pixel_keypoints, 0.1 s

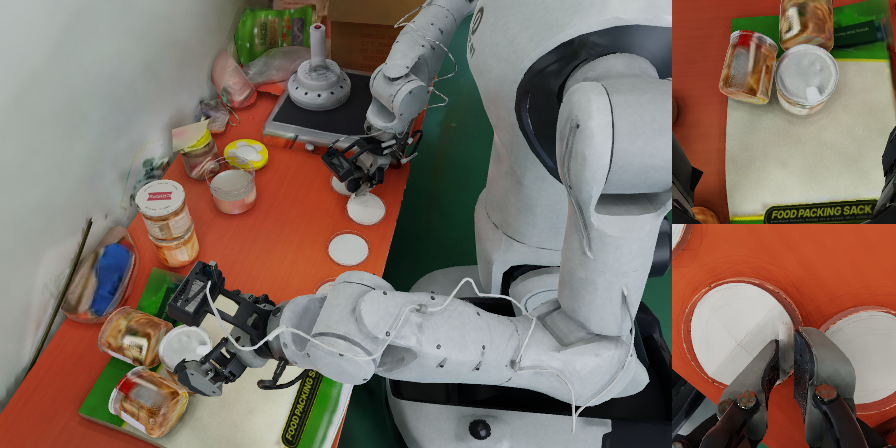R 46 -69 1191, -31 76 57, -56 -63 54, 8. L -169 153 738, -77 17 62, 34 -71 62, 120. Camera 892, 0 -65 -76

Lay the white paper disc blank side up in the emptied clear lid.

R542387503525460504520452501
